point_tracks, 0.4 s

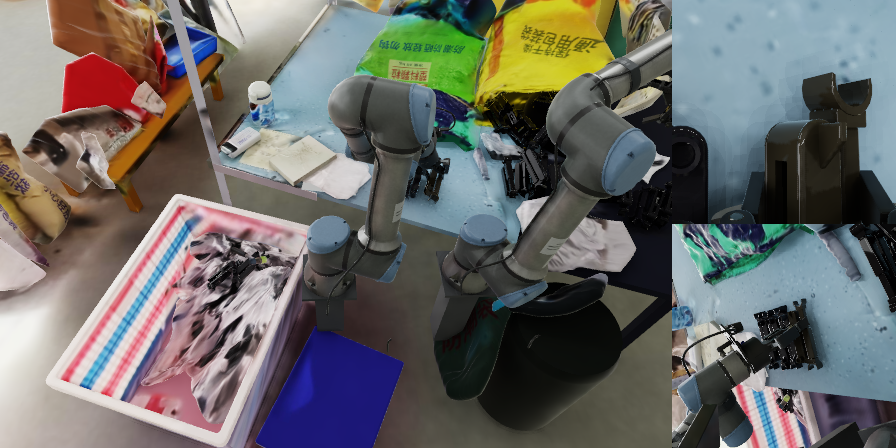R 774 -305 1199, -65 12 75, 52 79 32, 88. L 346 -168 1625, 40 42 81, 89 1 -45, 46. Camera 1968, 0 -62 -79
0: (694.1, 89.9, 1.109)
1: (630.3, 87.1, 1.181)
2: (643.3, 123.6, 1.216)
10: (426.8, 157.6, 1.527)
11: (444.5, 175.7, 1.611)
12: (425.9, 176.3, 1.640)

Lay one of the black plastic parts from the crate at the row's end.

0: (694.0, 89.8, 1.109)
1: (630.2, 87.1, 1.181)
2: (643.2, 123.6, 1.216)
10: (428.8, 155.5, 1.516)
11: (440.9, 173.8, 1.608)
12: (433.5, 174.0, 1.620)
